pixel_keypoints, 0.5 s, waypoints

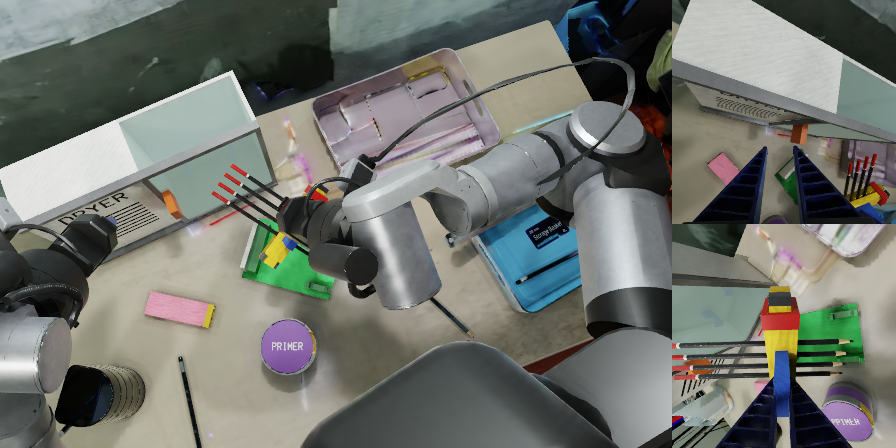R -58 11 815, -37 -8 92, 77 53 36, 12. L -310 5 741, -5 -42 91, 70 -66 -27, 28. Camera 982, 0 -25 -97

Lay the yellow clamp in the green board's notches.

R494500533473522539485530527 L233548467285473476276516478
